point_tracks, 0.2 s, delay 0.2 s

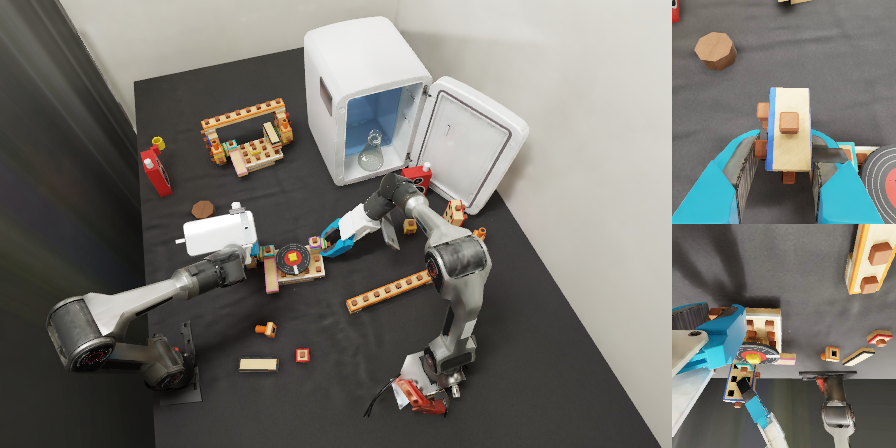R -29 62 1110, -51 50 70, 15 85 -50, 29. L -245 61 1052, -13 -15 98, 98 -13 12, 41. Camera 1030, 1 -51 -86
0: (348.4, 224.7, 1.026)
1: (324.6, 238.4, 1.123)
2: (326.9, 253.9, 1.098)
10: (238.9, 257.4, 0.934)
11: (255.2, 245.3, 1.055)
12: (232.0, 248.4, 1.048)

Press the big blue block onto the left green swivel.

0: (348.4, 224.8, 1.026)
1: (325.3, 243.0, 1.115)
2: (326.2, 249.3, 1.105)
10: (241.7, 256.9, 0.935)
11: (250.2, 246.2, 1.054)
12: (242.6, 247.2, 1.052)
